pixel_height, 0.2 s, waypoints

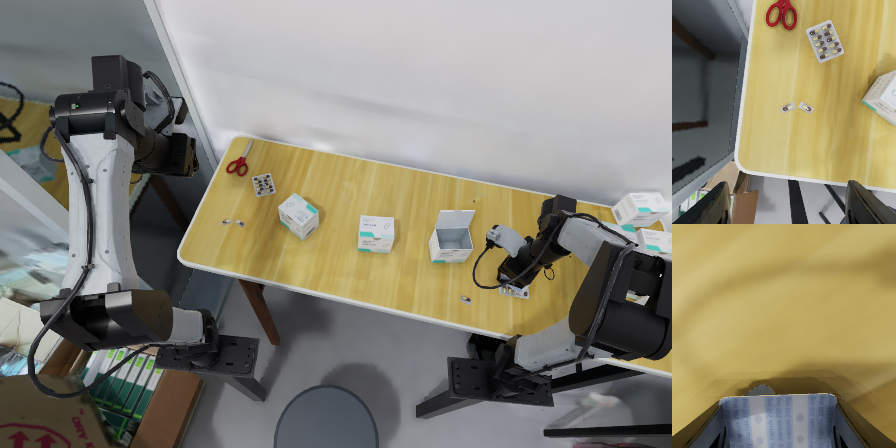R 428 839 367, -10 99 10, 69 0 72, 52. L -276 560 453, 5 90 44, 100 -2 -8, 56. Camera 862, 2 86 51, 100 -2 0

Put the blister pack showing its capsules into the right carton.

R509270028500500500496 L179164301500500500501
